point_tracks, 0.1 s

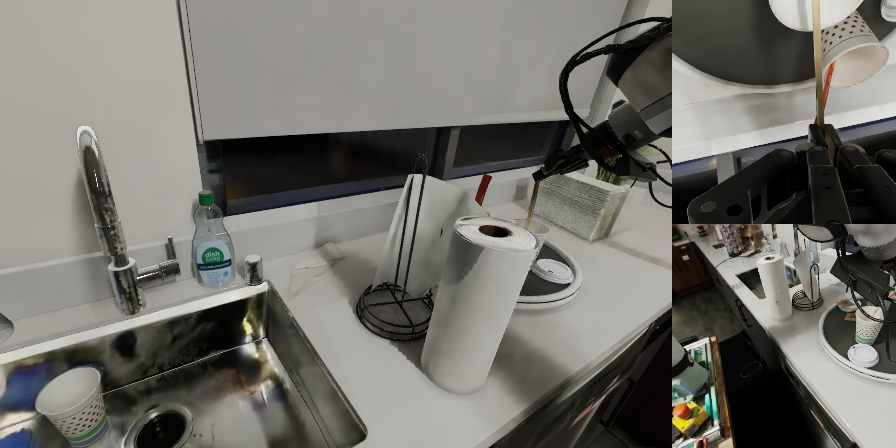R 497 -118 794, -47 40 79, -87 -4 -50, 5. Camera 475, 5 -90 -43
0: (593.8, 147.0, 0.699)
1: (542.7, 176.3, 0.800)
2: (537.1, 175.2, 0.788)

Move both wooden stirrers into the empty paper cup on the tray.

0: (593.3, 153.9, 0.701)
1: (541.9, 181.2, 0.802)
2: (537.2, 180.5, 0.792)
